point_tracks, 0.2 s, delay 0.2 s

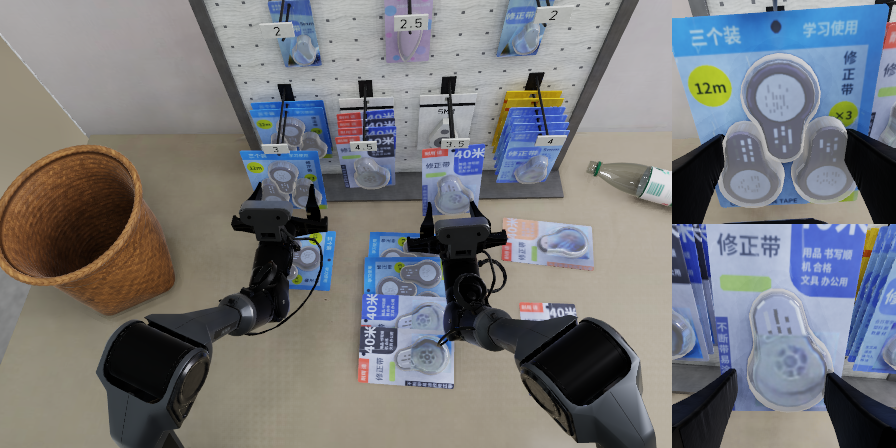R 204 -28 897, 1 -79 61, 99 -8 -12, 66. L -89 -58 897, 8 -82 56, 99 2 -13, 88. Camera 927, -11 -48 -87
0: (460.2, 265.5, 0.824)
1: (426.4, 210.4, 0.902)
2: (475.5, 206.5, 0.892)
10: (275.4, 248.5, 0.830)
11: (315.7, 191.4, 0.891)
12: (256.0, 190.9, 0.904)

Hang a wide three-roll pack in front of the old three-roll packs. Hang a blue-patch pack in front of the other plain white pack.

0: (456.4, 257.9, 0.847)
1: (436.0, 203.4, 0.922)
2: (461.1, 201.7, 0.916)
10: (279.2, 241.7, 0.849)
11: (307.1, 186.5, 0.914)
12: (269.9, 186.5, 0.922)
